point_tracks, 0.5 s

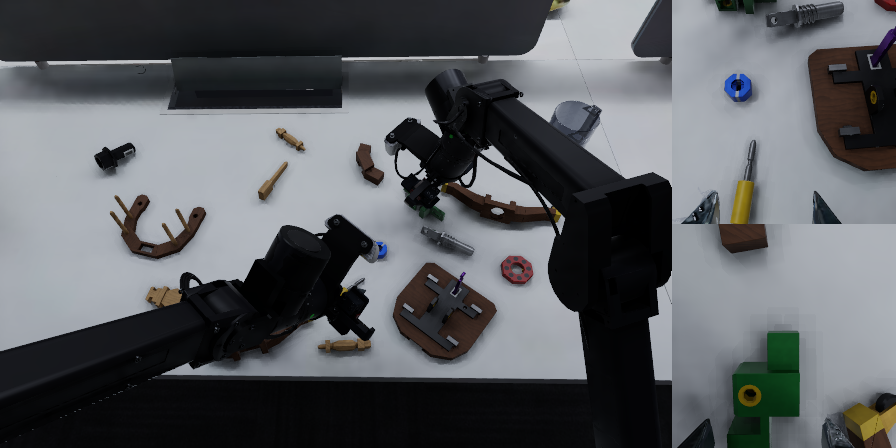R 157 -57 819, -15 38 91, 69 -62 37, 53. L 17 83 667, 52 -5 85, 71 58 -39, 43. Camera 707, -3 -54 -84
0: (453.4, 155.5, 0.710)
1: (413.6, 203.8, 0.806)
2: (440.1, 178.7, 0.833)
10: (298.1, 298.7, 0.564)
11: (364.7, 297.5, 0.655)
12: (332.2, 268.9, 0.680)

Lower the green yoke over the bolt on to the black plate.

0: (448.8, 161.2, 0.727)
1: (409.9, 207.5, 0.822)
2: (435.5, 183.1, 0.850)
10: (298.0, 298.8, 0.564)
11: (364.9, 297.8, 0.654)
12: (331.9, 268.6, 0.680)
